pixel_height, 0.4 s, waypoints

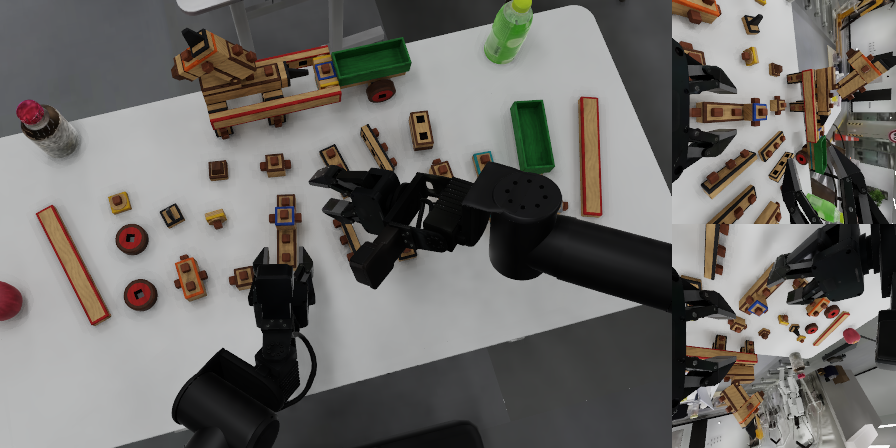R -15 885 304, -78 52 33, -32 -80 50, 50. L -83 976 227, -2 50 87, 100 1 2, 49. Camera 1045, 0 96 28, 100 0 0

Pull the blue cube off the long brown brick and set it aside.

R325195160527479495500 L285259068500502499501
